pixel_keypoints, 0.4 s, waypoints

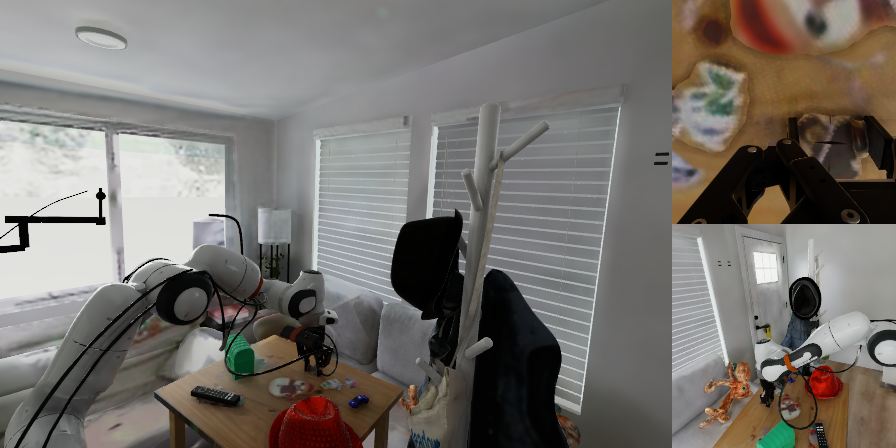R -78 503 1128, -3 99 13, -83 -10 55, 51. Camera 647, 3 -99 -12

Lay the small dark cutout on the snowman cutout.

R478651495485705496470697491
